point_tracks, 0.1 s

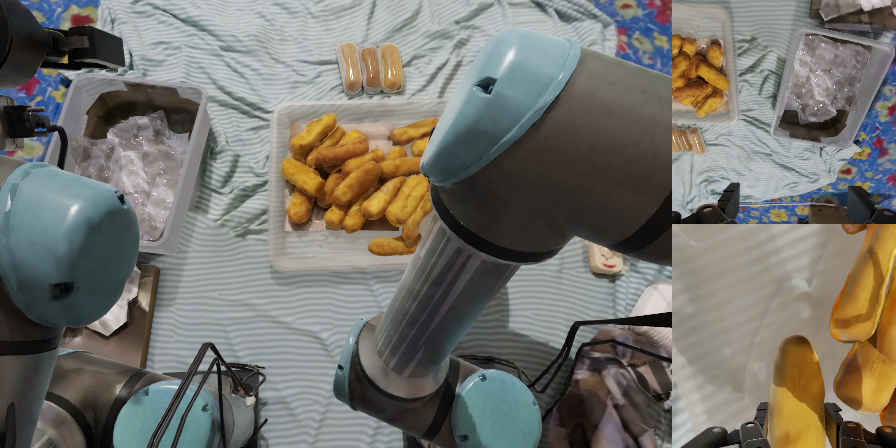R 254 -104 992, 0 34 94, -95 -29 10, 48. L -281 -169 499, -6 -18 98, -100 5 -5, 88. Camera 908, 2 -34 -94
0: (473.0, 146.0, 0.879)
1: (473.2, 179.0, 0.988)
2: (441.4, 170.1, 0.995)
10: (-4.8, 40.6, 0.381)
11: (17.0, 65.4, 0.497)
12: (121.3, 61.7, 0.502)

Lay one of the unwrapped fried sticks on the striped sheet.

0: (473.8, 144.6, 0.874)
1: (473.9, 177.9, 0.984)
2: (442.0, 168.9, 0.990)
